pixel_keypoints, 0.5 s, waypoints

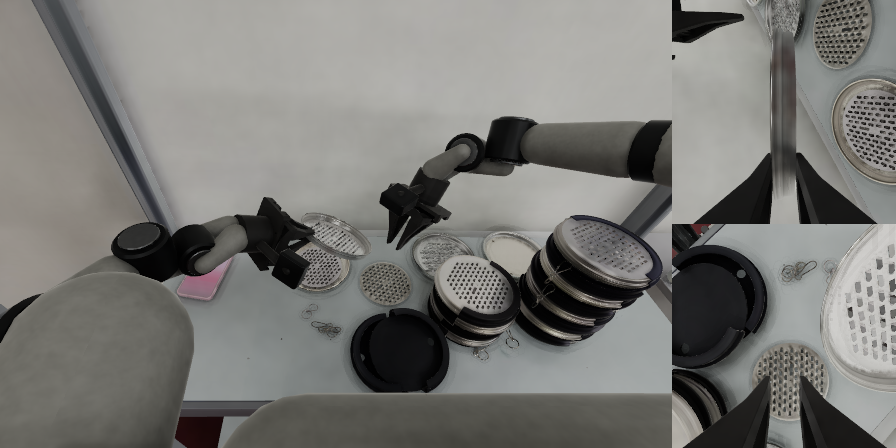R 109 31 600, -41 83 38, -70 -55 46, 18. L -52 19 585, 70 4 72, -41 84 36, 14. Base. Camera 618, 2 -71 -71

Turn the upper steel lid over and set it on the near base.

R589439523556528528542500546 L408520500470530485467514516 B500500499
